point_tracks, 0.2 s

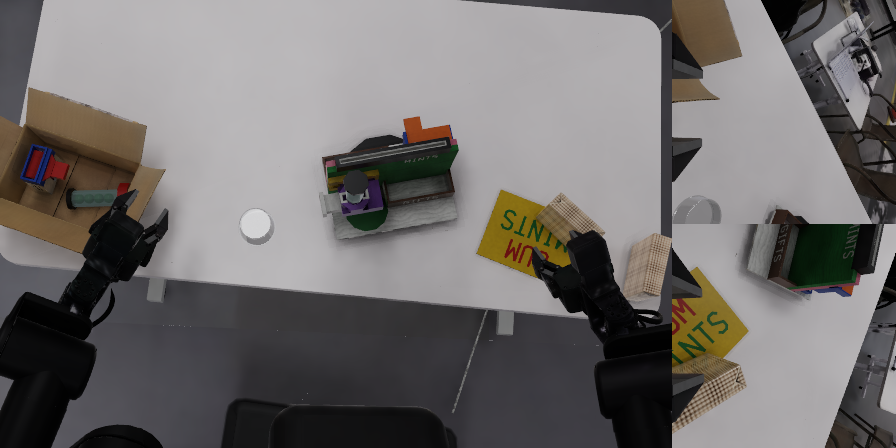R 354 38 1286, -21 -53 82, 91 -41 -4, 57. L -296 -24 1250, 29 -64 72, 82 55 15, 47. Camera 1420, 0 -23 -97
0: (591.6, 292.1, 1.187)
1: (534.2, 257.4, 1.288)
2: (578.5, 237.4, 1.285)
10: (108.9, 260.0, 1.164)
11: (164.8, 220.3, 1.255)
12: (128.2, 196.9, 1.245)

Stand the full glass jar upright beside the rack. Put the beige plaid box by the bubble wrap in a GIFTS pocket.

0: (609.9, 274.6, 1.181)
1: (550.5, 252.0, 1.288)
2: (591.6, 228.7, 1.287)
10: (93.3, 244.6, 1.155)
11: (150.8, 214.9, 1.255)
12: (117.8, 187.2, 1.243)
